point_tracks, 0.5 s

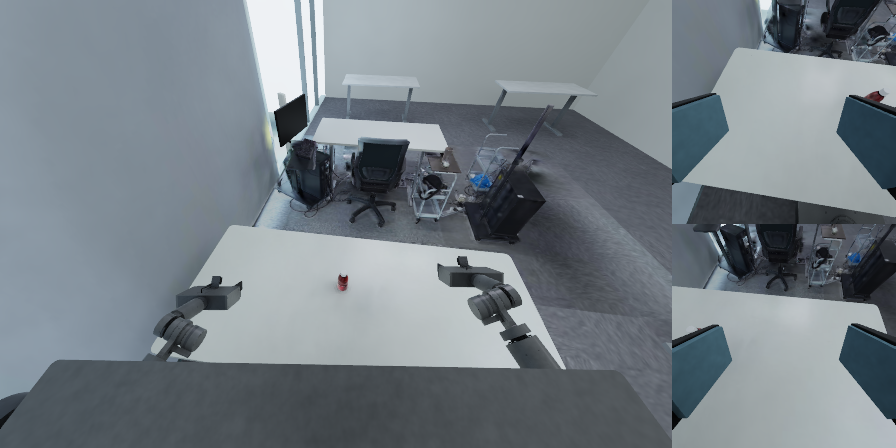R 413 158 809, 4 -3 100, 100 1 -4, 82. L -385 221 811, 3 -5 100, 100 -1 -3, 82. Base. Camera 1122, 1 -70 -71
0: (471.3, 277.4, 0.690)
1: (438.0, 268.3, 0.811)
2: (467.4, 268.7, 0.807)
10: (207.3, 299.0, 0.691)
11: (241.5, 286.2, 0.809)
12: (213.2, 286.2, 0.812)
base: (0.000, 0.000, 0.000)

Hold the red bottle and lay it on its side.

0: (471.4, 277.5, 0.690)
1: (438.1, 268.4, 0.811)
2: (467.5, 268.8, 0.807)
base: (0.024, 0.005, 0.010)
